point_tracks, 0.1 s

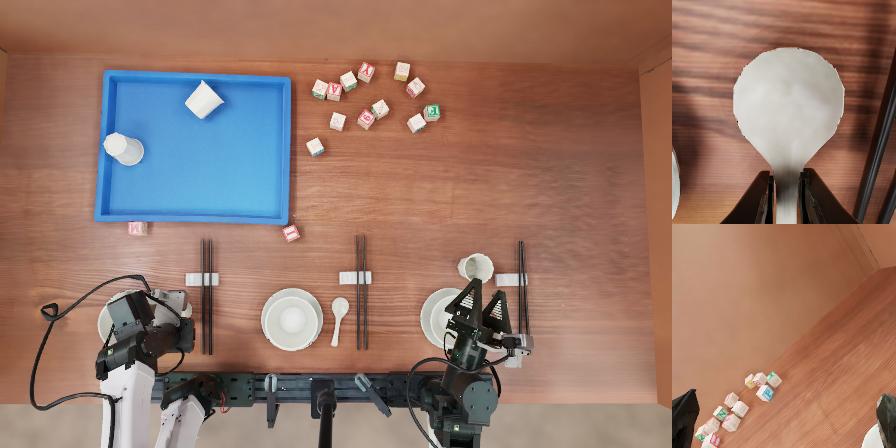R 284 127 739, 35 -94 8, 71 31 63, 91. L -345 235 892, -2 8 100, 100 -1 2, 13. Camera 940, 3 -8 -100
0: (468.2, 354.4, 0.730)
1: (474.2, 286.0, 0.704)
2: (502.2, 298.3, 0.774)
10: (160.1, 340.2, 0.773)
11: (189.9, 328.7, 0.893)
12: (175.0, 328.9, 0.892)

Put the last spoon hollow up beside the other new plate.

0: (468.2, 354.4, 0.730)
1: (474.3, 286.1, 0.704)
2: (502.2, 298.3, 0.774)
10: (161.8, 339.5, 0.782)
11: (188.3, 329.3, 0.902)
12: (179.4, 329.4, 0.901)
